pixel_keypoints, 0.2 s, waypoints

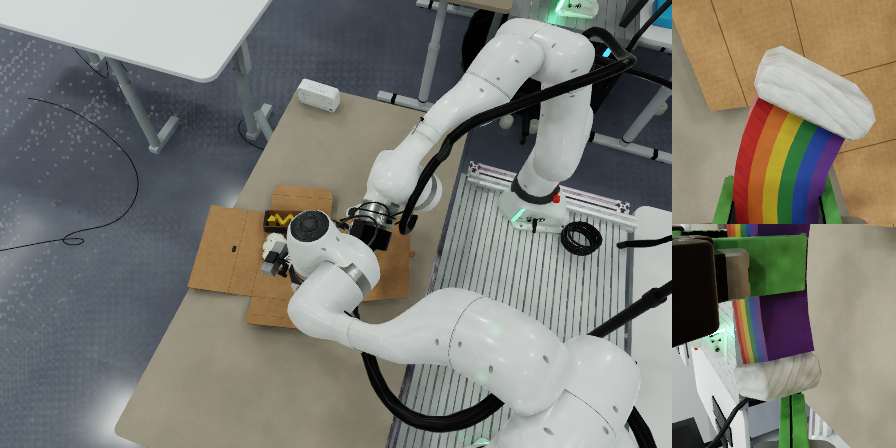R 49 164 1104, -30 96 -1, 16 6 99, 0. L -34 172 1099, 1 50 86, 34 -82 47, 41. Camera 1169, 0 -51 -86

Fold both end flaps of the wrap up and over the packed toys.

R541511499525584498526583498 L482579498486605490483617507
